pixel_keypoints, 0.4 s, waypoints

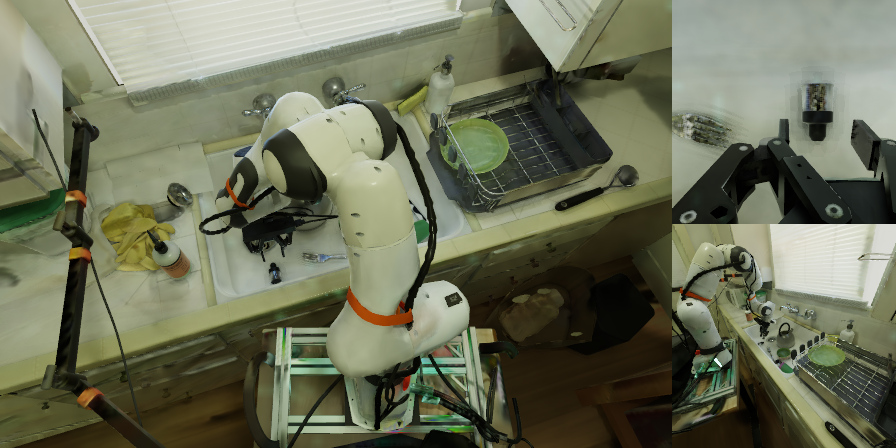R -182 91 1255, 10 77 63, -97 22 -12, 54. Camera 1075, 0 -45 -89

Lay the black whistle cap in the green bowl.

R432529539453568537427578536
